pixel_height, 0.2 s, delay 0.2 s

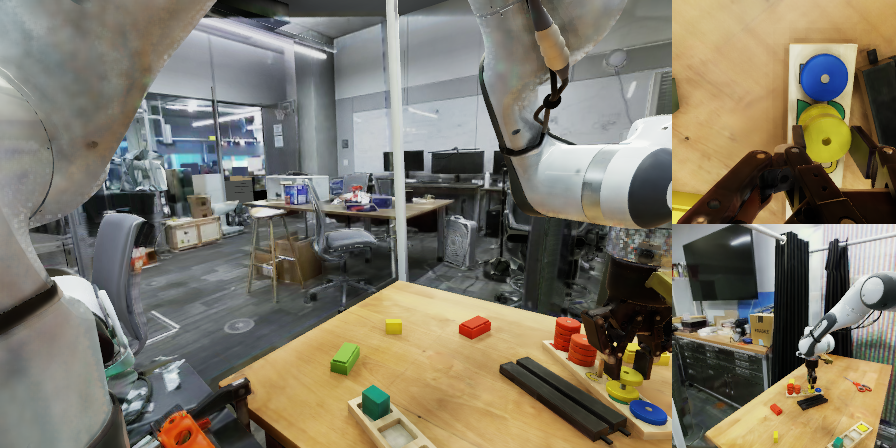R 408 312 428, 0 100 0, -100 0 -1, 35. Camera 366, -1 20 98, 100 3 0

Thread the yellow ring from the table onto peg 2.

R625371052500500500465
